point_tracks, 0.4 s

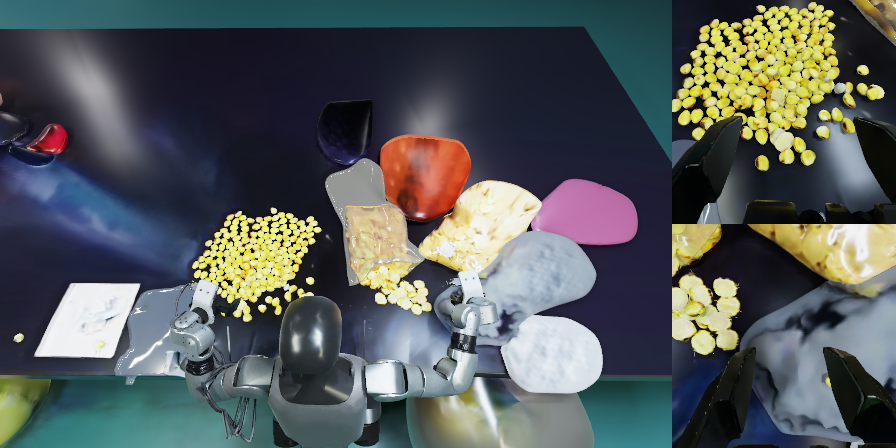R 368 212 1043, 2 -3 100, 99 -14 -3, 49. L -311 199 1004, 32 -32 89, 92 32 -22, 82. Camera 1127, -1 -53 -85
0: (477.2, 307.4, 0.924)
1: (450.1, 298.0, 1.044)
2: (473.8, 294.9, 1.043)
10: (196.8, 318.6, 0.897)
11: (241.1, 301.4, 0.993)
12: (210.1, 288.4, 1.015)

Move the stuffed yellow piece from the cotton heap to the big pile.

0: (494.5, 319.6, 0.913)
1: (471.9, 312.1, 1.037)
2: (496.8, 311.0, 1.025)
